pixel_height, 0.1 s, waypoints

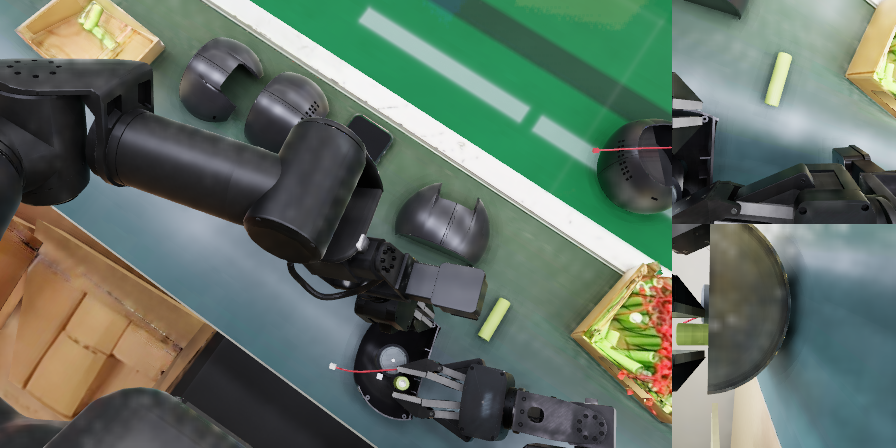R 90 754 -23, -87 44 20, -21 1 -98, 25. L 109 768 62, 47 85 -23, -32 -9 -94, 6. Camera 833, 0 97 23, 100 0 0

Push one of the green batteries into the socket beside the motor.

R410385088500501500499 L420316065499500501494
